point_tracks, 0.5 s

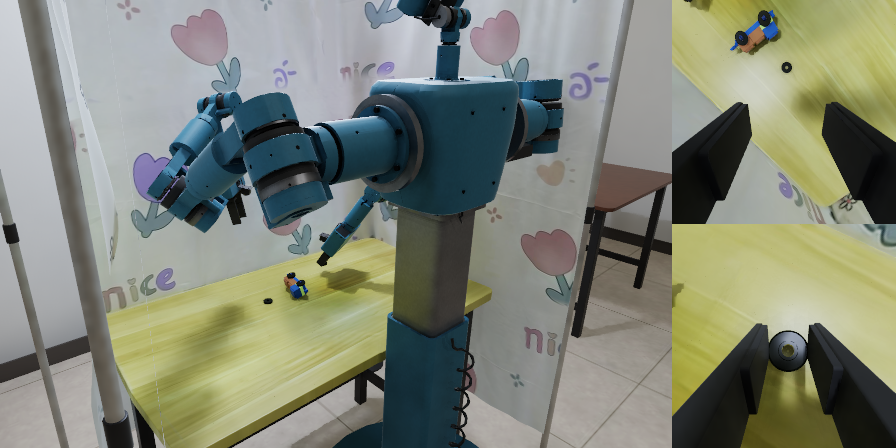R -42 117 1555, -52 70 48, 38 -32 87, 25. L -268 -21 1305, 21 92 32, -7 34 -94, 46. Camera 689, 0 -94 -34
0: (342.4, 234.4, 1.497)
1: (320.4, 262.4, 1.535)
2: (325.9, 257.1, 1.574)
10: (226.5, 174.7, 1.267)
11: (235.4, 220.5, 1.274)
12: (241.8, 212.7, 1.336)

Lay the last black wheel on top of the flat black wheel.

0: (318.0, 230.0, 1.412)
1: (296.9, 264.3, 1.420)
2: (295.9, 259.7, 1.451)
10: (226.7, 173.6, 1.266)
11: (235.7, 219.4, 1.274)
12: (242.2, 211.5, 1.336)
